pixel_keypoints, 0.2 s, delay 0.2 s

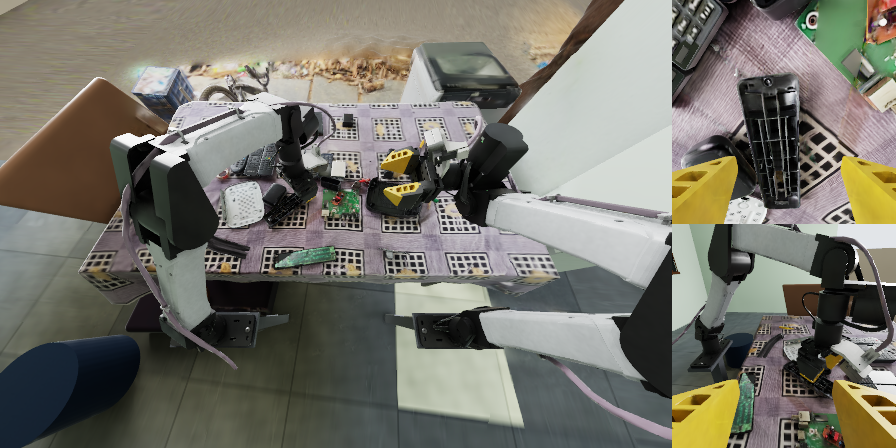R 110 -97 393, -100 1 1, 0 -91 42, 61. L -112 -108 580, 0 44 90, 66 68 -33, 69. Camera 555, -1 -42 -91

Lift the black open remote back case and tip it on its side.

R609430500555457496550407503 L454400500473458499454429503
